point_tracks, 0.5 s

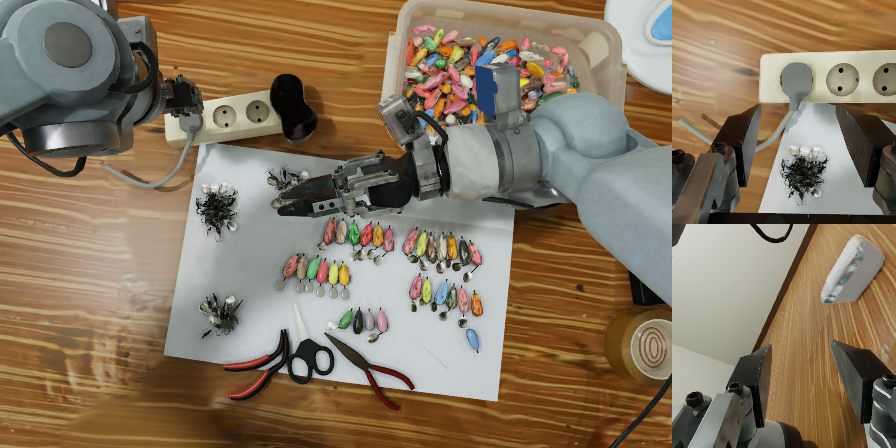R -47 -22 517, -98 22 1, -8 -39 92, 40. L -201 -138 631, -6 -11 99, 99 -16 4, 49. Camera 748, 3 -10 -99
0: (405.0, 176.7, 0.517)
1: (289.2, 213.2, 0.490)
2: (289.4, 192.7, 0.545)
10: (142.1, 99.0, 0.512)
11: (201.0, 107.9, 0.633)
12: (145.1, 116.4, 0.630)

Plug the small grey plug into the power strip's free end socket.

done
